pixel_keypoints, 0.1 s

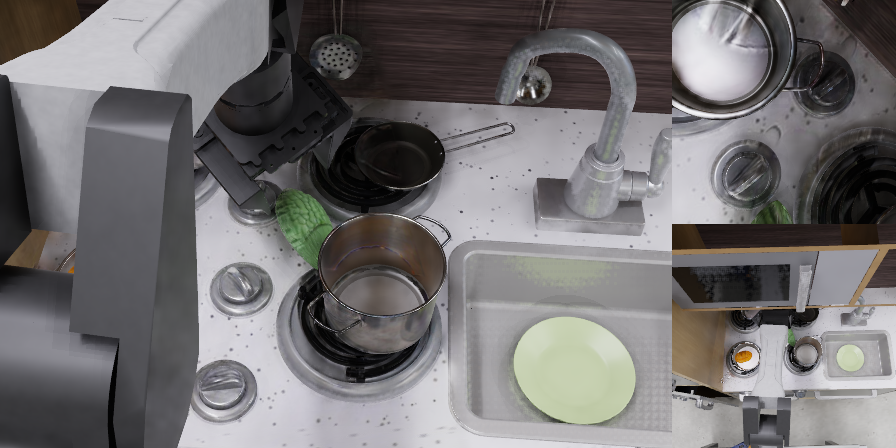R -34 -34 708, -3 25 97, 77 -61 18, 58. Camera 607, 0 -61 -80

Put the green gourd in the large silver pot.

R459317493420477480513412484
